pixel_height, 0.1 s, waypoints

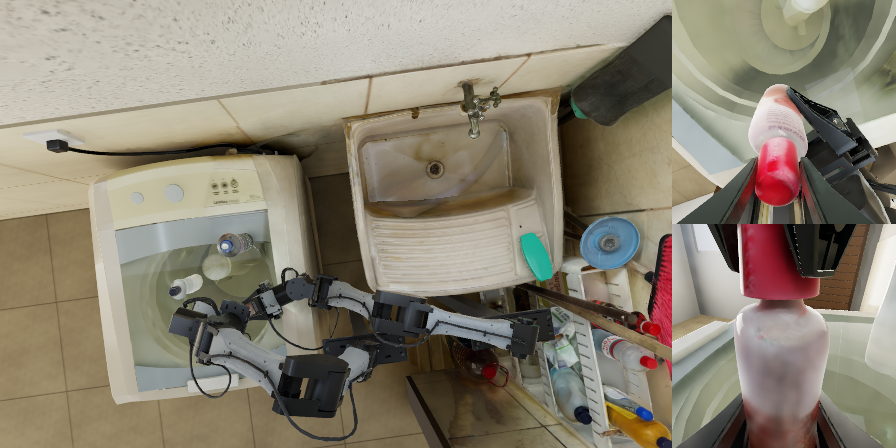R -239 1250 -190, -91 3 -42, -42 -5 91, 38. L -237 1164 -192, 2 100 1, 28 -1 96, 27. Camera 1379, 0 100 4, 100 0 0

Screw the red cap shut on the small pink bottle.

R245313128499498499462 L239318212499501500473
